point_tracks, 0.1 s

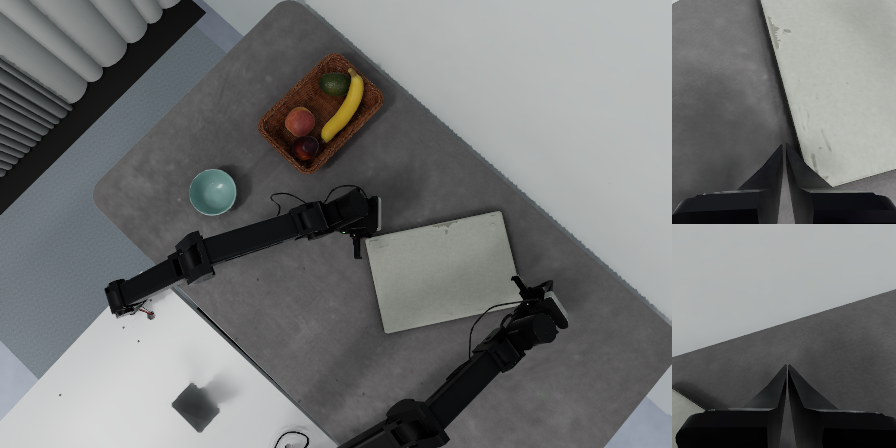R 519 147 1119, 65 -58 49, 59 79 16, 0. L 103 7 1152, 68 13 73, -1 99 -16, 0. Camera 1199, 0 -12 -99
0: (526.4, 317.6, 1.060)
1: (546.1, 280.9, 1.117)
2: (550.3, 287.2, 1.120)
10: (345.3, 220.7, 1.065)
11: (376.8, 230.9, 1.150)
12: (376.8, 222.9, 1.153)

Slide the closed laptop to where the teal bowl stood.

0: (526.6, 316.4, 1.074)
1: (545.8, 280.4, 1.132)
2: (550.0, 286.8, 1.136)
10: (348.7, 220.6, 1.073)
11: (380.6, 230.6, 1.156)
12: (380.7, 222.8, 1.159)
